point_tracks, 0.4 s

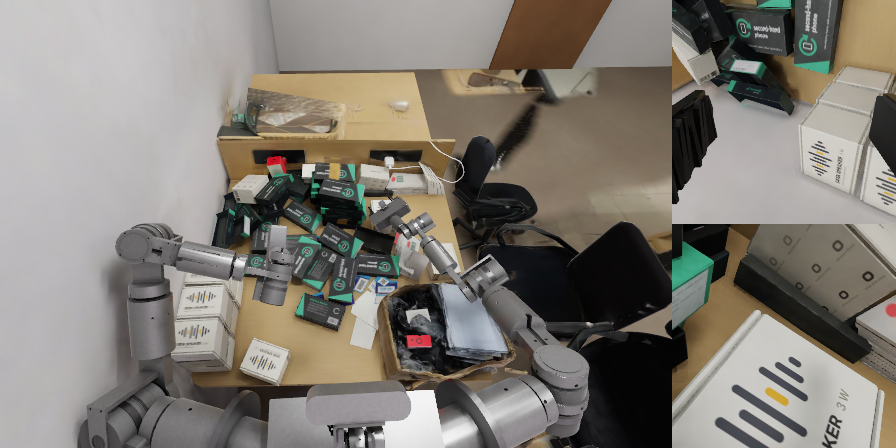R 201 -98 1625, -24 -44 86, 83 -56 -6, 96. L -204 96 1112, -26 6 96, -7 99 -8, 65. Camera 1415, 0 -57 -82
0: (389.0, 213.7, 1.521)
1: (369.0, 209.9, 1.628)
2: (389.9, 195.8, 1.621)
10: (275.1, 255.3, 0.996)
11: (270.4, 267.7, 1.109)
12: (272.7, 240.9, 1.115)

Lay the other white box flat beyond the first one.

0: (388.1, 215.7, 1.539)
1: (368.5, 211.5, 1.646)
2: (389.2, 197.7, 1.639)
10: (275.2, 255.2, 0.997)
11: (270.5, 267.5, 1.109)
12: (272.8, 240.9, 1.116)
